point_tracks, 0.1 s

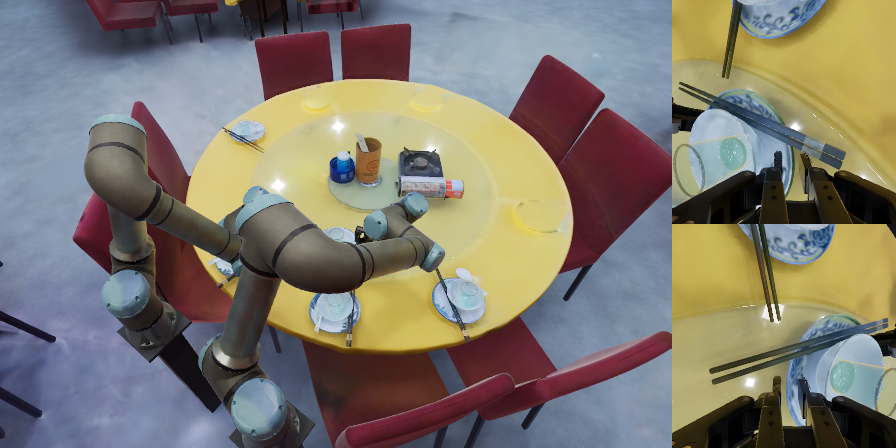R 83 84 1330, -47 45 76, -83 -52 -20, 20. L -78 78 1341, 51 50 70, -85 43 30, 20. Camera 1127, -1 -65 -76
0: (379.6, 233.4, 1.239)
1: (365.0, 251.4, 1.334)
2: (355.5, 245.6, 1.326)
10: (293.0, 229.5, 1.257)
11: (308.5, 249.0, 1.348)
12: (318.1, 244.2, 1.335)

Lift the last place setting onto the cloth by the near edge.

0: (379.1, 233.9, 1.241)
1: (364.6, 251.8, 1.336)
2: (355.1, 246.0, 1.328)
10: (293.7, 229.6, 1.259)
11: (309.2, 249.1, 1.349)
12: (318.8, 244.3, 1.337)
